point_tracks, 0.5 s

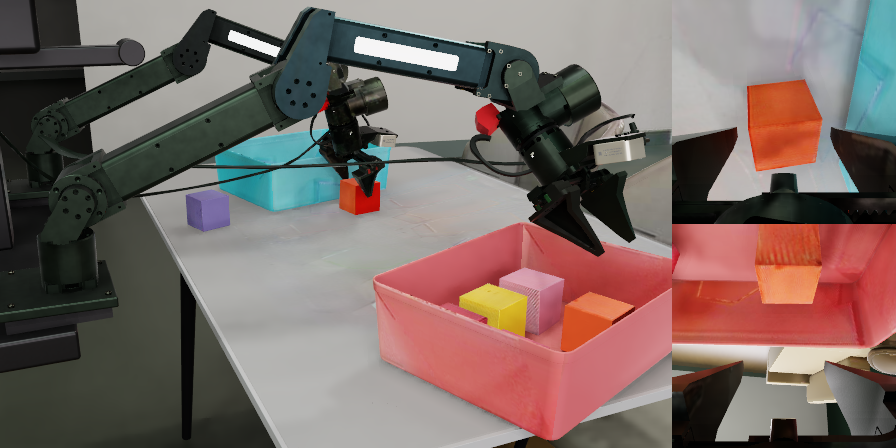R 315 18 810, 49 82 -31, 73 -19 66, 74. L 40 -80 1417, 21 79 57, -51 -41 76, 85. Camera 415, 0 -95 -31
0: (549.7, 157.3, 0.847)
1: (589.9, 248.3, 0.779)
2: (628.9, 231.6, 0.841)
10: (344.1, 132.2, 1.348)
11: (342.5, 174.8, 1.456)
12: (370.4, 193.9, 1.377)

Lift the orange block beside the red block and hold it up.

0: (549.7, 157.4, 0.847)
1: (589.8, 248.4, 0.779)
2: (629.0, 231.7, 0.841)
10: (345.8, 135.5, 1.354)
11: (353.1, 182.9, 1.439)
12: (364.2, 190.7, 1.406)
